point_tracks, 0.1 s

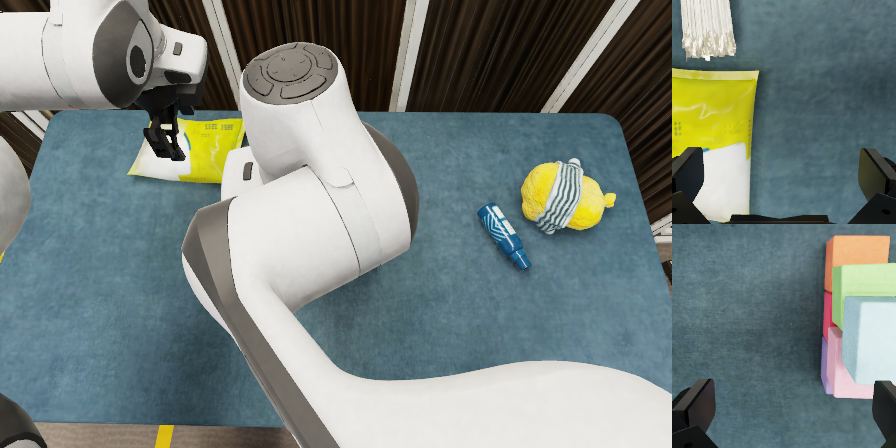R -29 21 603, 1 40 92, 2 -92 40, 85. L -257 -152 717, 2 39 92, -3 92 -39, 85. Camera 858, -1 -39 -92
0: (309.6, 201.2, 0.492)
1: (313.7, 274.7, 0.582)
2: (316.8, 205.6, 0.623)
10: (154.0, 84.3, 0.607)
11: (177.8, 160.5, 0.697)
12: (188.2, 108.3, 0.737)

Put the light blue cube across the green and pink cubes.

done
